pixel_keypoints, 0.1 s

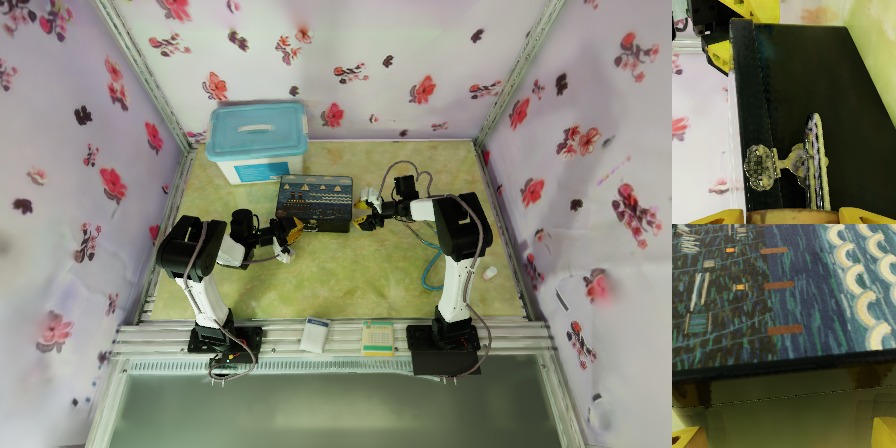R 66 -32 1048, -91 10 39, 11 -87 49, 53. L -115 14 1000, 90 -22 39, -18 62 76, 29. Camera 950, 0 -50 -87

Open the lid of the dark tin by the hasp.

R549481496513505485513477487 L434526506471521489473511494
